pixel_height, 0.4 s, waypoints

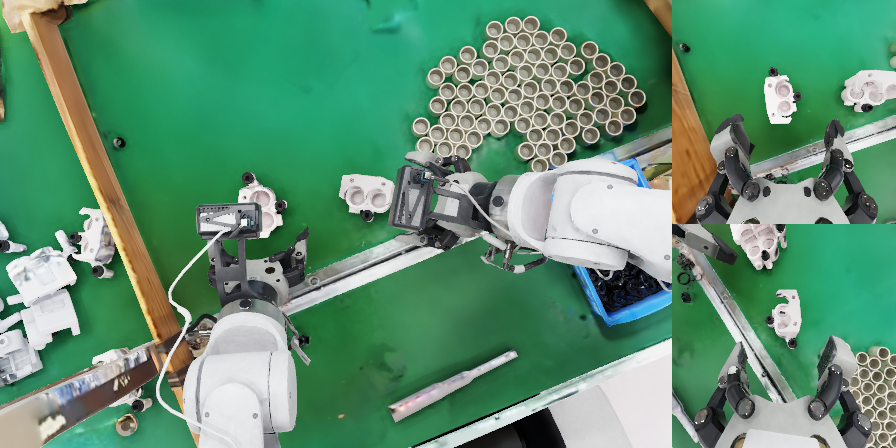R 81 733 65, -70 70 13, 19 0 98, 101. L -109 736 14, -4 76 64, 100 -1 7, 102. Camera 820, -1 100 4, 100 1 0

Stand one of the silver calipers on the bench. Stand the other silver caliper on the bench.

R398200079500499500501 L262231077500500500501
